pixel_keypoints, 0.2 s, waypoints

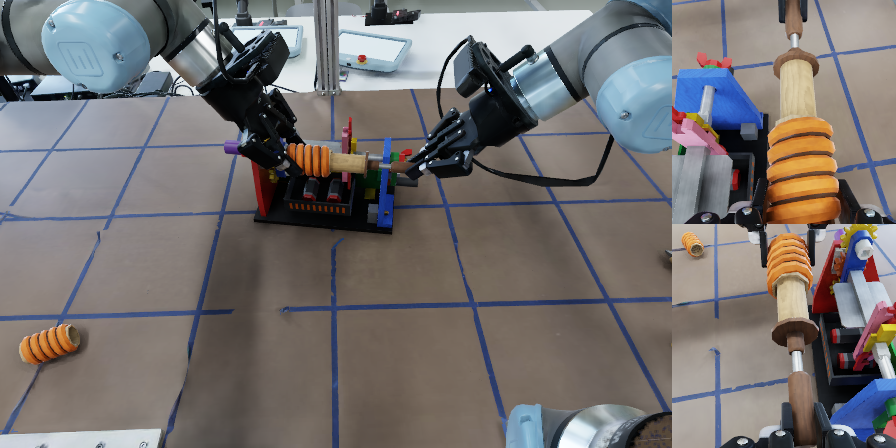R 121 -86 585, -67 41 62, 15 -74 65, 17. L -60 -101 601, 58 59 56, -16 76 -63, 47. Camera 612, -2 -65 -76

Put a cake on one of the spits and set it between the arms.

R650348500579422510579410490 L438319493487417515491399474
